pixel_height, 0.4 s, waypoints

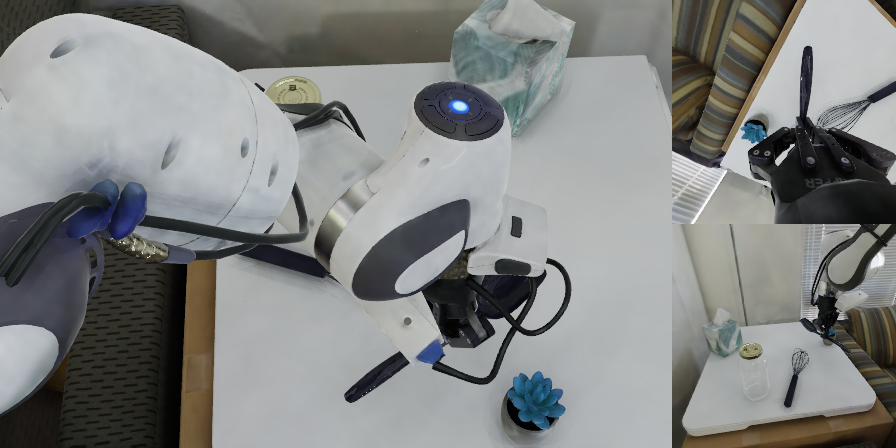R 107 892 482, 4 100 -2, -56 4 82, 12. Camera 1002, 0 82 57, 100 0 0

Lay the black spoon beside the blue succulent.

R500324043502497505488
